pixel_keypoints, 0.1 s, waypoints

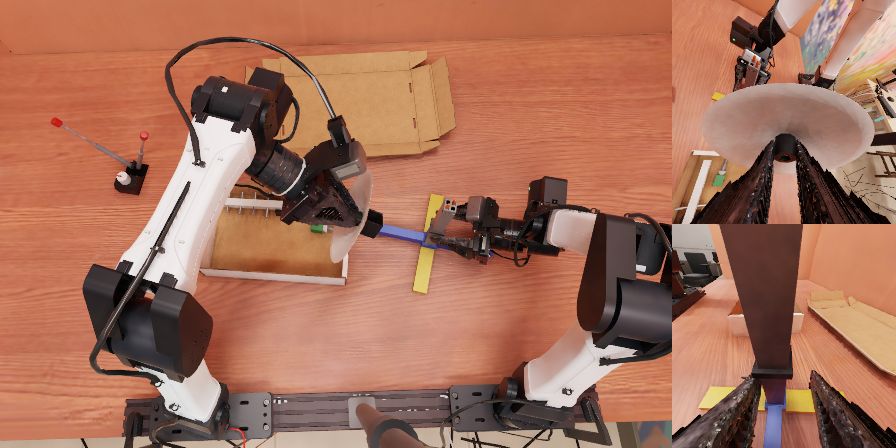R 188 4 852, -94 -13 33, 22 -94 26, 45. L 15 -14 669, 76 48 44, -3 70 -71, 21. Camera 885, -1 -33 -95

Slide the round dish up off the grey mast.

R670524504597540502603486508 L447460473487545536482532513
